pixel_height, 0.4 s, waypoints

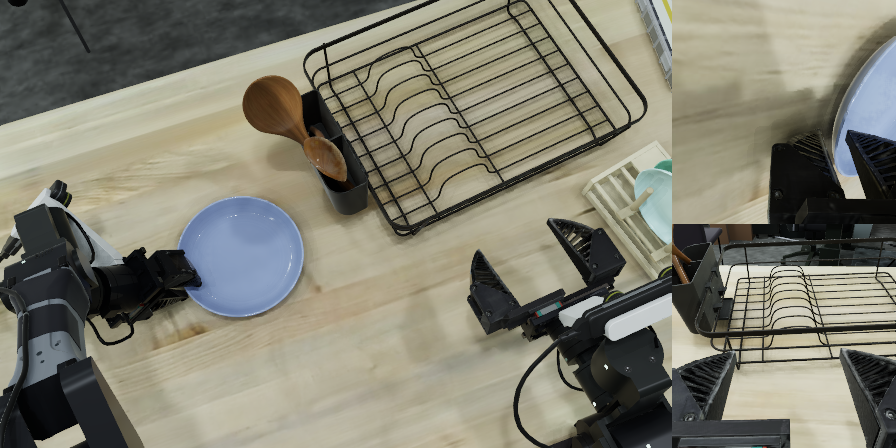R 221 882 317, -40 14 90, 91 0 41, 93. L -206 1004 300, 51 81 30, 69 -59 42, 23. Camera 1026, 0 93 36, 100 0 0

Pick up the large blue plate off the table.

R520242144 L182284022500500501477
